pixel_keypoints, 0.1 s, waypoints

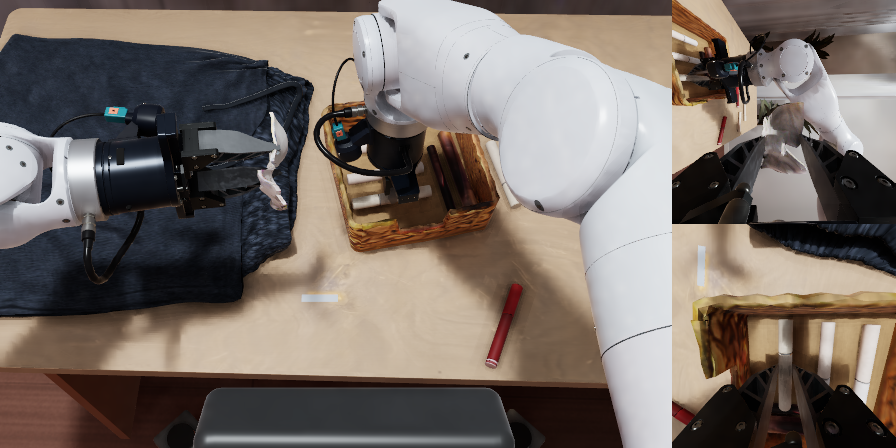R 73 -40 950, 1 54 84, -19 -82 54, 14. L -62 -54 694, 99 -9 13, 7 -49 -87, 38. Camera 851, -1 -48 -88

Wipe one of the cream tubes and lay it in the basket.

R563372512559468515557450507 L307431501435406525435425477
